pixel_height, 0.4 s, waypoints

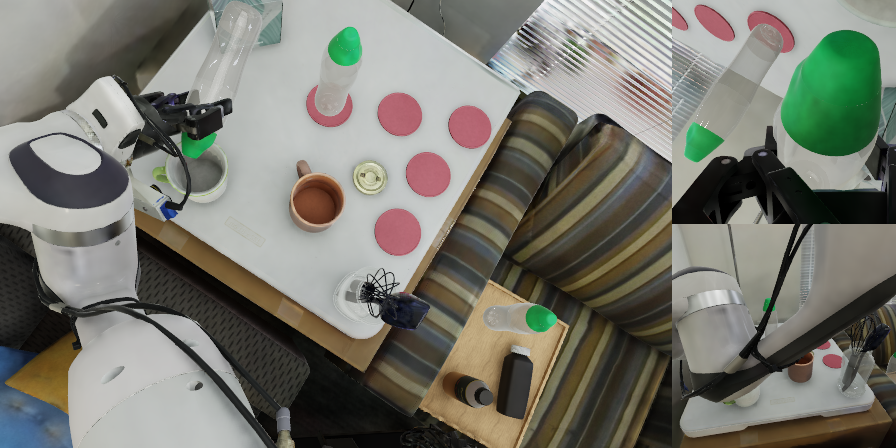R -88 678 296, 62 56 54, -78 49 39, 60. Camera 852, 14 97 17, 99 -14 0

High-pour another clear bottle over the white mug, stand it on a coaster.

R208097198500500500460
